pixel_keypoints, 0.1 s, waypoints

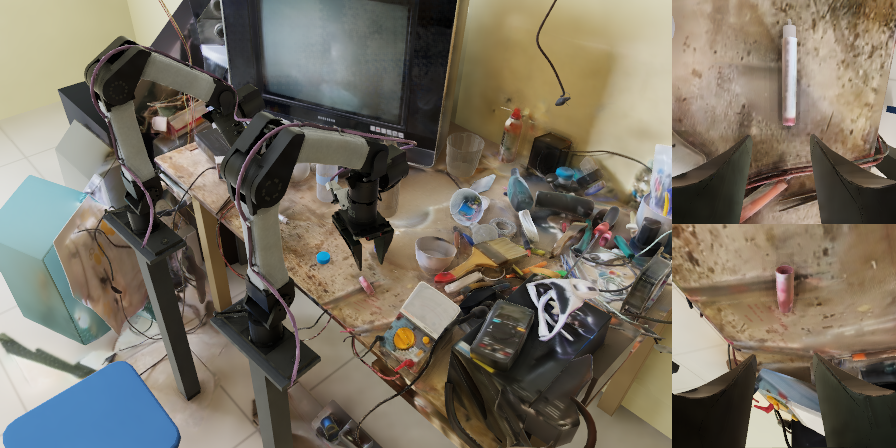R 68 74 1159, 0 77 64, 91 -26 32, 45. L -195 -103 1394, 53 84 15, -64 50 -58, 46. Camera 894, 0 -77 -64

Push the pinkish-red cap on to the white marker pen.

R535486503519559503544547502 L397379499415448497432432495
